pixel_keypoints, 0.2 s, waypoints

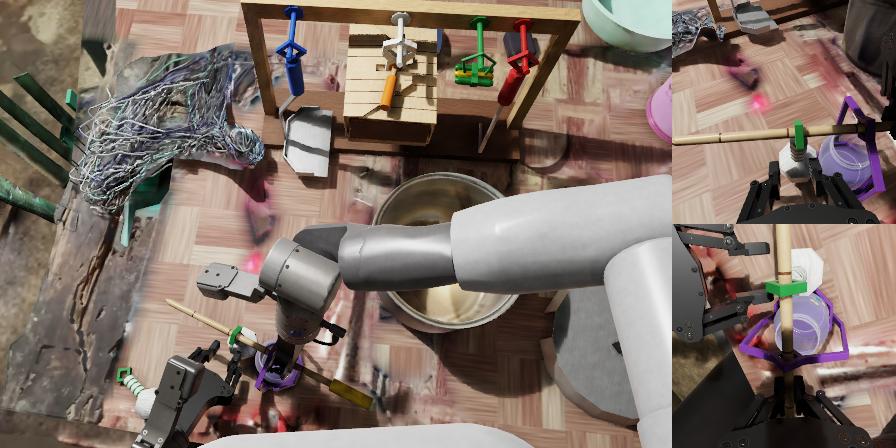R -67 197 835, -12 55 82, 43 -72 55, 9. L -164 191 864, 37 -56 74, 91 39 -15, 29. Camera 967, 0 -35 -94

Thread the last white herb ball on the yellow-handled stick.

R459653496450713499457696493 L341806477394716493360702492
